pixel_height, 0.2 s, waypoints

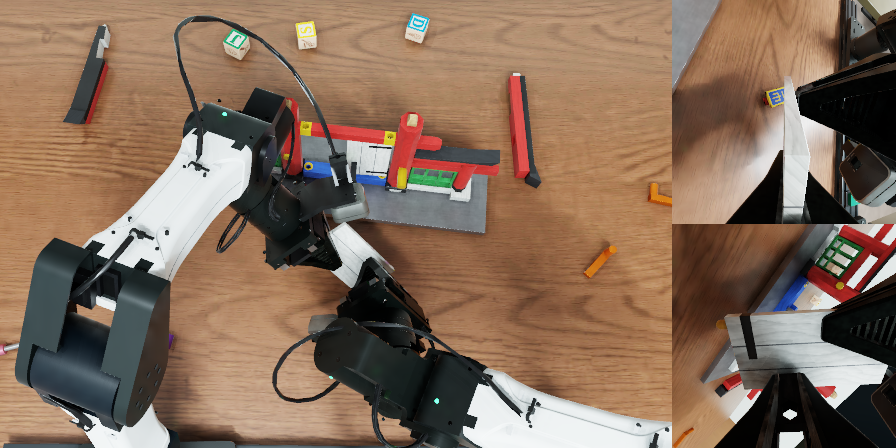R 57 751 206, -11 51 86, -62 -71 34, 16. L 6 754 220, 62 71 -34, 11 -51 -86, 6. Camera 885, 1 94 33, 100 -1 0

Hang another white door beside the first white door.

R374271135500500500488 L332260130500500500535
